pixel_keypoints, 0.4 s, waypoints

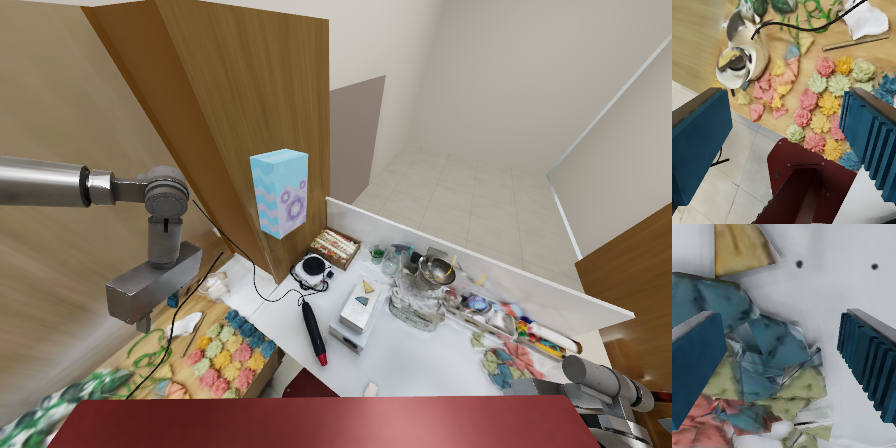R 568 535 583, -2 69 73, -98 -14 10, 59. L -403 206 428, -44 80 42, 14 -39 91, 57. Base. Camera 855, 1 -72 -70

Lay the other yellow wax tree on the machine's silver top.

R721780489705791475672772494 L327581500339617493308655508 B500500499
